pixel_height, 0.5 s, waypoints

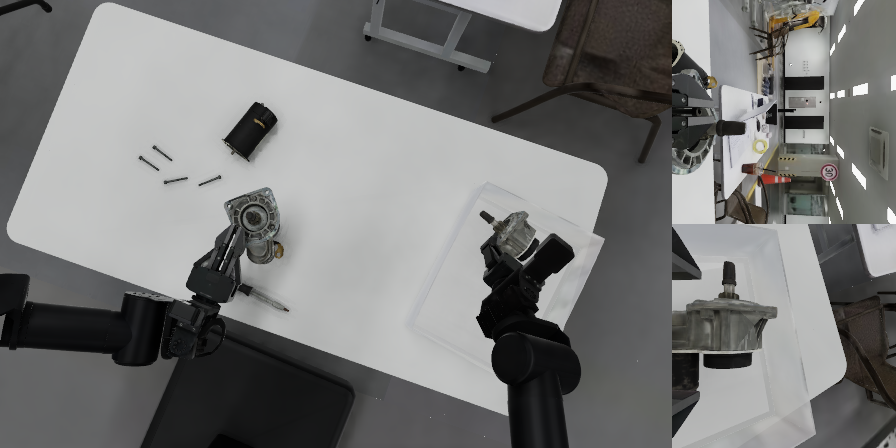R 340 1045 43, 33 83 45, 78 3 -63, 88. L -184 965 82, 38 -1 92, 92 0 -38, 8. Camera 1156, 0 99 10, 100 0 0

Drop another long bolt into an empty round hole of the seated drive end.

R514257111500500500501 L235234188499499501515
